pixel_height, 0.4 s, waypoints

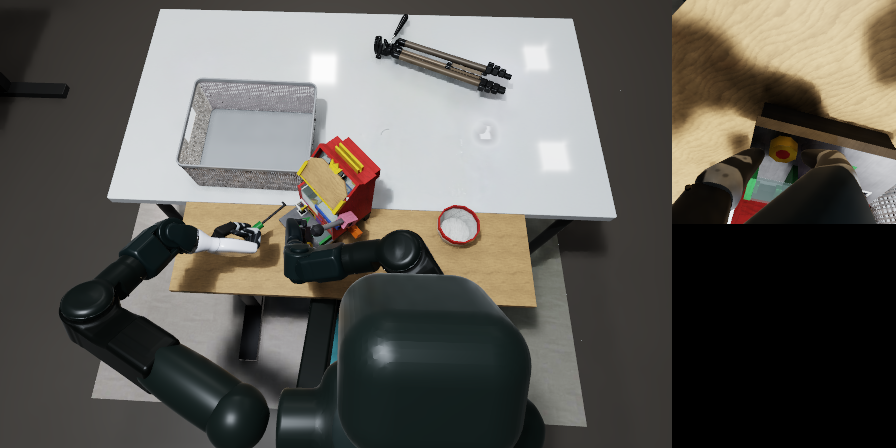R -86 1080 397, 26 94 23, -81 8 58, 29, tips -29 56 214, -22 101 208, -28 67 143, -46 80 131, -69 90 130. L -230 1040 422, 36 68 64, 67 29 -69, 17, tips 8 74 218, 2 113 213, 16 73 152, 34 84 140, 58 94 142. Camera 1137, -1 92 39, 100 1 0

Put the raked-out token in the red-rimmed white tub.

R309245055500500500502t500500500i500500500 L253231097500500500483t500500500i500500500l500500500
